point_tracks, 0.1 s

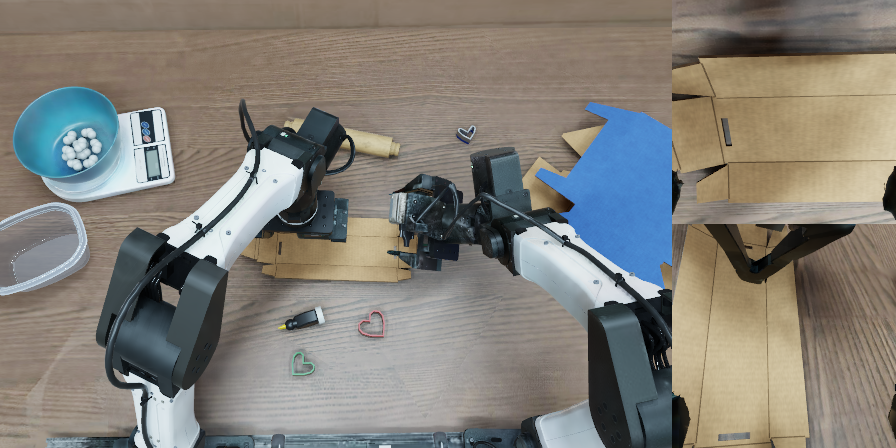R 94 -1 860, -74 1 67, 7 -99 10, 87. L -54 13 887, 1 37 93, 100 5 -2, 91. Camera 900, -1 -36 -93
0: (468.8, 222.3, 0.780)
1: (395.6, 258.4, 0.855)
2: (400.1, 188.5, 0.866)
10: (295.7, 201.0, 0.776)
11: (336.4, 234.3, 0.886)
12: (266.0, 230.8, 0.889)

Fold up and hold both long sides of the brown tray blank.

0: (471.1, 237.9, 0.776)
1: (398.4, 274.1, 0.854)
2: (401.9, 200.7, 0.862)
10: (295.7, 201.0, 0.776)
11: (336.6, 234.3, 0.886)
12: (265.9, 230.8, 0.889)
